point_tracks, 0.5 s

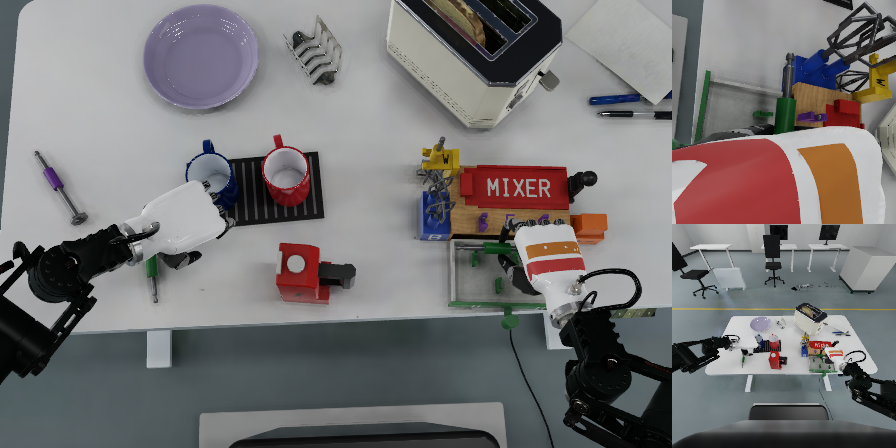R 243 35 1005, -51 -10 86, -5 -99 -15, 15, tips -49 111 194, -57 150 212, -55 106 159, -75 108 152, -96 111 146. L -186 30 995, 28 47 84, 72 -68 14, 30, tips 34 110 188, 39 174 197, 42 129 142, 58 138 132, 77 146 123. Camera 1075, 0 -26 -97
0: (566.0, 259.7, 0.903)
1: (501.3, 259.4, 1.008)
2: (500.9, 236.2, 1.003)
3: (-0.049, 0.111, 0.194)
4: (-0.057, 0.150, 0.212)
5: (-0.055, 0.106, 0.159)
6: (-0.075, 0.108, 0.152)
7: (-0.096, 0.111, 0.146)
10: (168.0, 204.3, 0.895)
11: (221.1, 233.2, 0.999)
12: (195.4, 256.8, 0.992)
13: (0.034, 0.110, 0.188)
14: (0.039, 0.174, 0.197)
15: (0.042, 0.129, 0.142)
16: (0.058, 0.138, 0.132)
17: (0.077, 0.146, 0.123)

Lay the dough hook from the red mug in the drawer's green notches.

0: (562.7, 268.7, 0.938)
1: (506.5, 260.9, 1.047)
2: (506.1, 247.8, 1.044)
3: (-0.050, 0.111, 0.194)
4: (-0.057, 0.151, 0.212)
10: (139.0, 222.5, 0.926)
11: (183.2, 249.2, 1.036)
12: (155.7, 267.9, 1.028)
13: (0.034, 0.111, 0.188)
14: (0.039, 0.173, 0.197)
